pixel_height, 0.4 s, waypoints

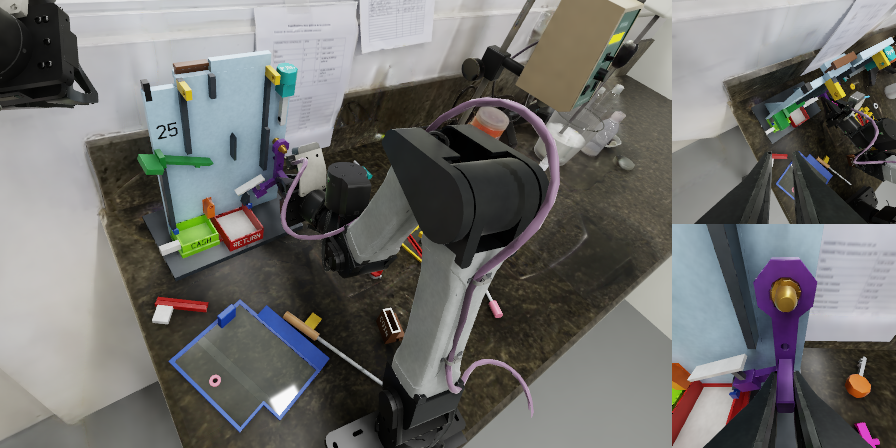R 1 490 524, -57 26 78, 81 0 59, 12. L -221 256 358, 20 78 60, 95 -30 8, 17. Camera 597, 15 74 66, 98 -20 0

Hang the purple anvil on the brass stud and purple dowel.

R281176108500500500488 L077094341500500500499
